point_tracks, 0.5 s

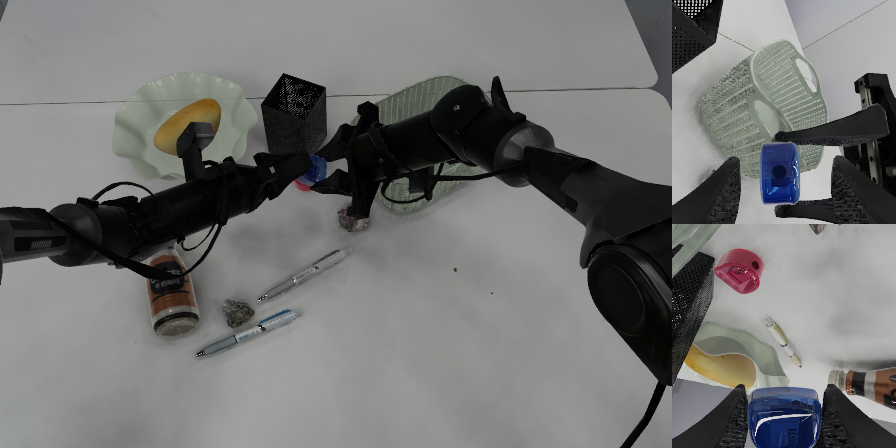R -14 -67 705, -68 15 72, -11 95 -30, 35. L -56 -70 688, 78 -36 51, 48 -17 -86, 45. Camera 695, 0 -51 -86
0: (396.1, 149.4, 0.619)
1: (327.9, 152.7, 0.713)
2: (323.1, 192.1, 0.697)
10: (205.8, 200.4, 0.627)
11: (302.7, 161.4, 0.661)
12: (281.6, 174.8, 0.716)

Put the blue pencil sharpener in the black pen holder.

0: (396.2, 149.6, 0.619)
1: (327.6, 155.1, 0.712)
2: (323.4, 189.7, 0.698)
10: (217.3, 197.4, 0.637)
11: (311.7, 159.1, 0.672)
12: (290.3, 172.7, 0.726)
